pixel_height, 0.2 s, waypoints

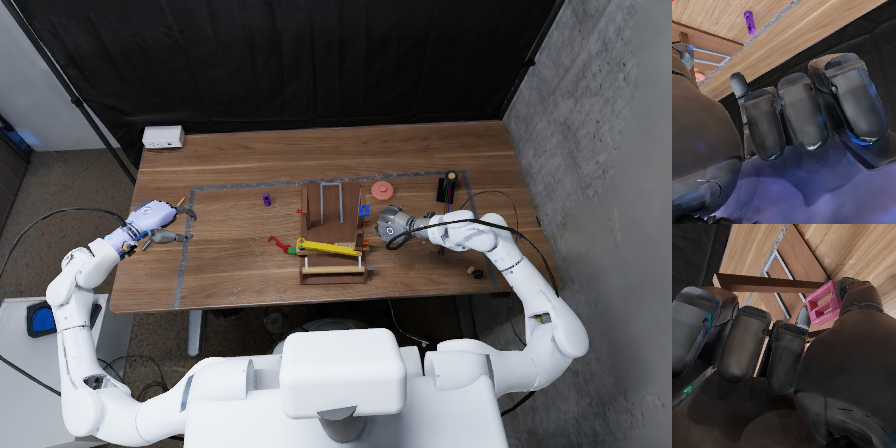R 173 1106 612, 11 65 75, 99 0 -15, 30, tips -61 -147 236, -59 -186 237, -27 -148 136, -6 -149 133, 15 -156 127. L -405 1032 559, 37 91 20, 10 -25 96, 36, tips -56 149 230, -55 195 230, -23 156 128, -5 159 123, 14 165 116. Camera 1304, 0 87 48, 100 0 0

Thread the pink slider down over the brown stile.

R375227189510489499470m500500500 L191228271500500500503t500500500i500499500r500500500
